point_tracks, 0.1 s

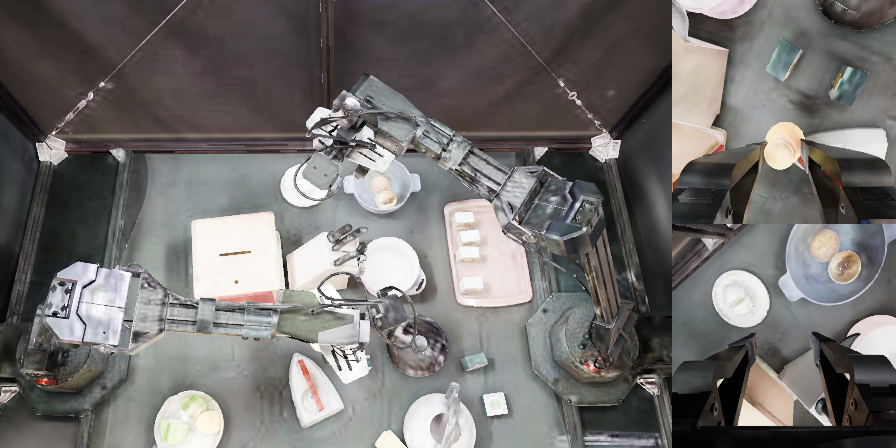R 16 -104 984, -11 38 92, 84 54 -12, 45. L -19 195 944, -10 24 97, 40 90 -18, 27. Camera 1036, 1 -38 -92
0: (354.2, 130.2, 0.874)
1: (329.6, 156.7, 0.988)
2: (360.0, 175.7, 0.980)
10: (331.4, 334.2, 0.828)
11: (330.6, 350.2, 0.940)
12: (319.8, 324.6, 0.948)

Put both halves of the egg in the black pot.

0: (330.1, 128.4, 0.917)
1: (301.9, 155.3, 1.025)
2: (337.7, 166.3, 1.030)
10: (336.8, 337.2, 0.843)
11: (332.4, 341.5, 0.959)
12: (329.9, 330.1, 0.962)
